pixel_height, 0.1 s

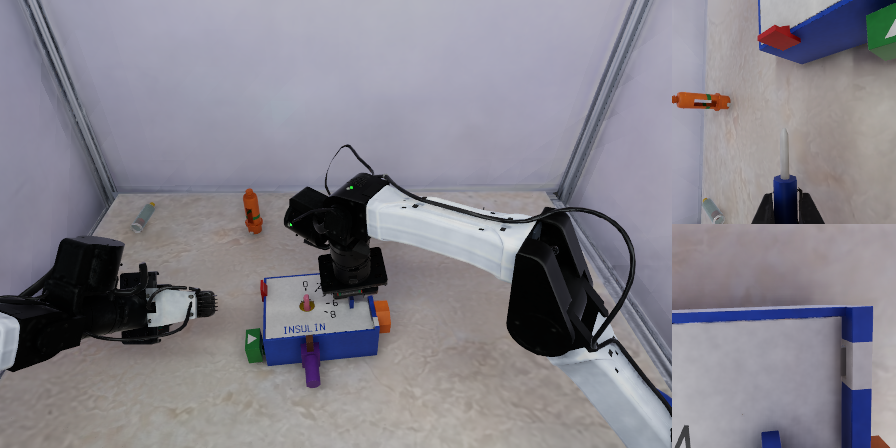R 30 578 506, 7 95 29, 99 -11 10, 26. L -250 548 463, 41 63 67, 7 70 -71, 12. Camera 665, 0 64 77, 100 0 0

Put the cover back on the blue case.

R352290099496499506501 L182301117500500500494
